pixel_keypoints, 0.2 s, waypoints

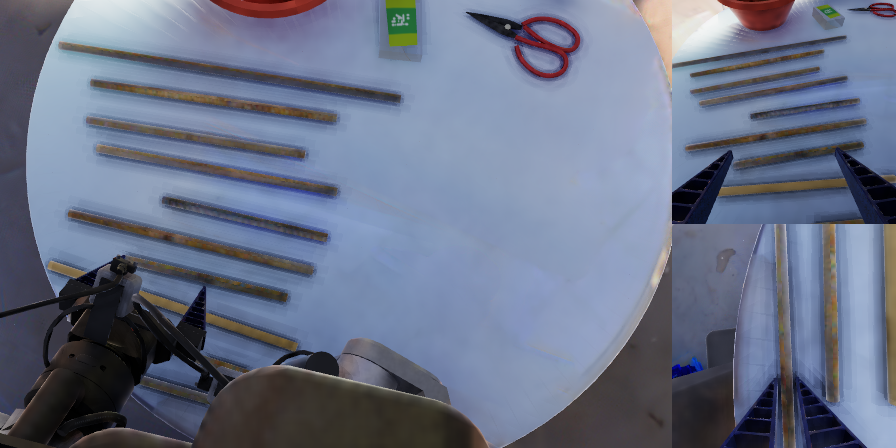R -92 243 1102, -45 23 86, 27 -89 37, 20. L -208 63 1030, 29 -62 73, 93 35 -7, 103. Camera 1143, 0 -21 -98

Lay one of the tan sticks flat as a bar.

R467778501426796504431773498
